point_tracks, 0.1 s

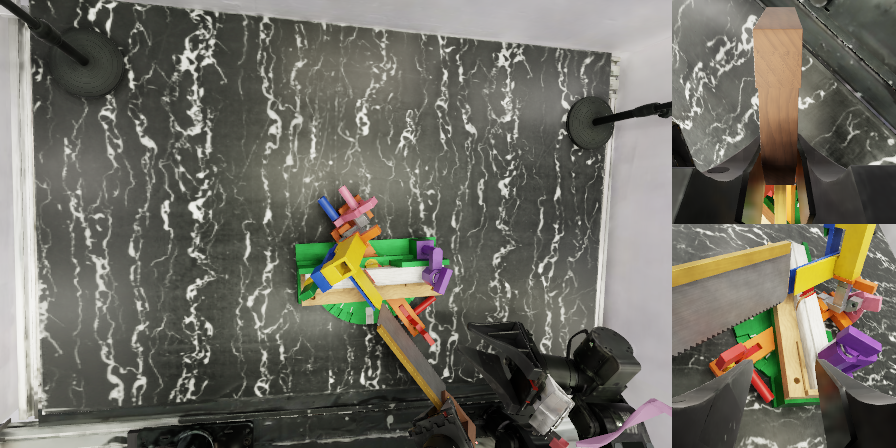R 227 199 642, -98 -19 -3, 18 -86 -48, 49. L 193 326 670, 49 8 87, -77 50 39, 18. Camera 723, 18 6 -98
0: (540.0, 355.5, 0.646)
1: (464.1, 356.9, 0.658)
2: (478.5, 327.9, 0.625)
10: (426.8, 438.0, 0.565)
11: (436.5, 413.3, 0.677)
12: (455.8, 406.7, 0.662)

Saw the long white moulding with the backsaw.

10: (424.7, 437.3, 0.566)
11: (439.1, 411.5, 0.674)
12: (449.3, 408.2, 0.666)
